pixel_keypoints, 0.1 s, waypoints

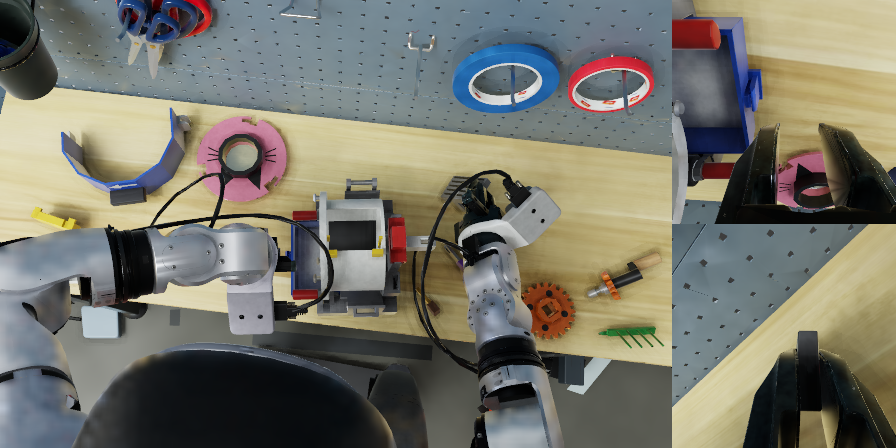R 188 -46 795, 9 -71 70, 67 56 48, 10. L -95 38 749, -1 5 100, -100 2 -1, 23. Camera 811, 0 -23 -97

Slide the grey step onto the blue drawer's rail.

R649549501637442503646455497 L402550497397551497434550498
